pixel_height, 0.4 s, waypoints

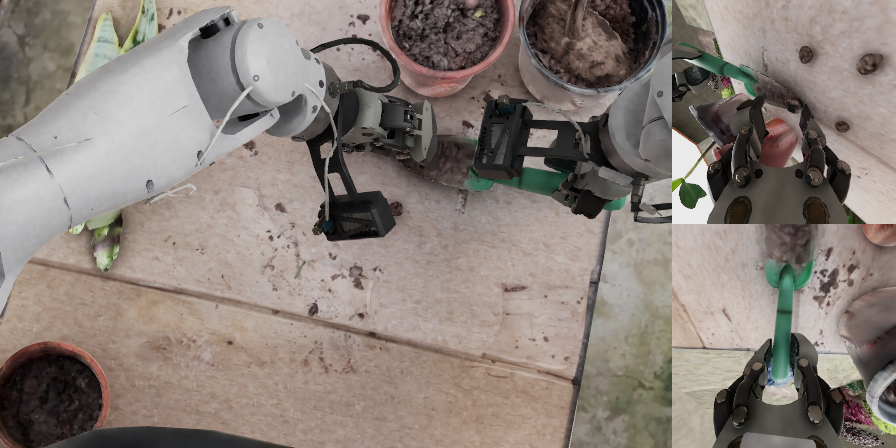R 225 965 236, -21 98 -2, 23 7 97, 23. L 71 992 286, 64 77 -3, -76 64 4, 45. Camera 1024, 0 98 20, 100 0 0

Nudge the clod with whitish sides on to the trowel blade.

R566184059500500500477 L433147036500500500501
